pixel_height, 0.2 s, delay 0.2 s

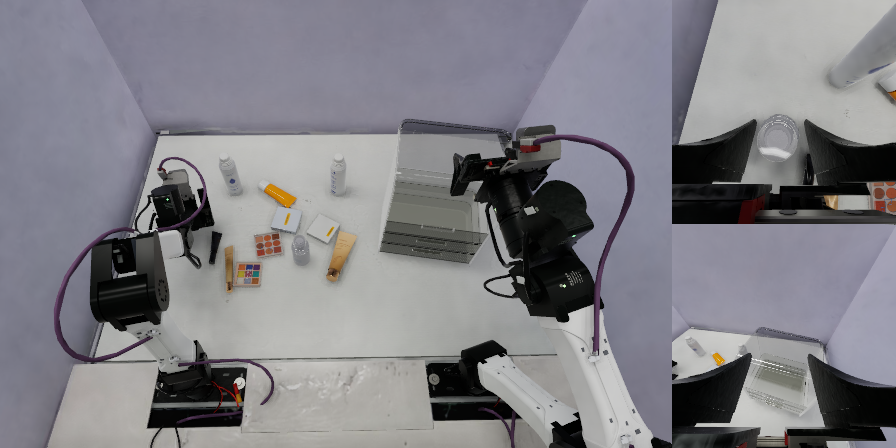R 256 502 447, -11 -7 99, 99 -5 11, 86. L -381 897 582, -17 54 82, 98 0 20, 75. Camera 940, 1 85 52, 100 -1 0

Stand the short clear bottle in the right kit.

R484155438500500500500 L192213043500500500446
